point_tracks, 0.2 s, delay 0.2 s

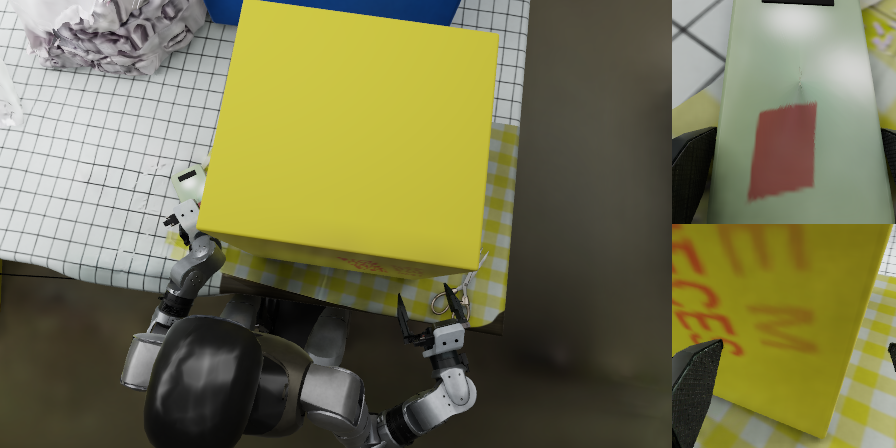R 160 130 742, -22 -89 39, 98 -21 7, 82. L -313 -36 941, -31 -59 75, 89 -45 2, 81. Camera 939, 1 -17 -99
0: (443.9, 361.1, 0.695)
1: (396.1, 300.5, 0.738)
2: (449.3, 288.3, 0.746)
10: (205.9, 240.3, 0.852)
11: (221.8, 199.0, 0.942)
12: (182.8, 218.3, 0.940)

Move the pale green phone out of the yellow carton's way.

0: (443.9, 361.1, 0.695)
1: (396.1, 300.5, 0.738)
2: (449.2, 288.3, 0.746)
10: (209.0, 240.6, 0.858)
11: (224.5, 200.7, 0.951)
12: (184.5, 219.0, 0.944)
